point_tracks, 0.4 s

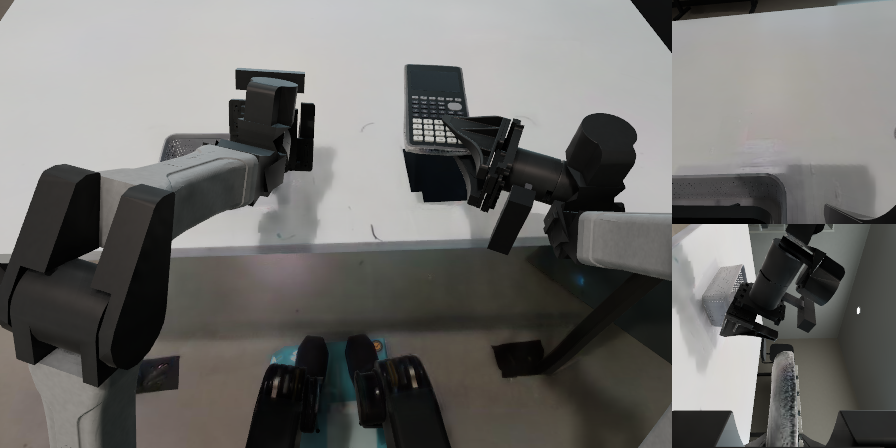R 154 -131 654, -91 -33 24, 1 -62 -79, 20. L -101 -118 791, -6 -41 91, 100 4 8, 73. Camera 614, 1 -60 -80
0: (539.2, 153.5, 0.624)
1: (446.8, 138.9, 0.669)
2: (452.4, 116.4, 0.638)
10: (269.4, 175.5, 0.682)
11: (302.8, 153.9, 0.795)
12: (246.0, 151.2, 0.788)

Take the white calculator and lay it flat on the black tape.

0: (539.2, 153.5, 0.624)
1: (448.1, 133.6, 0.662)
2: (451.0, 122.2, 0.646)
10: (253.7, 137.1, 0.611)
11: (300.8, 109.8, 0.713)
12: (239.5, 112.7, 0.720)
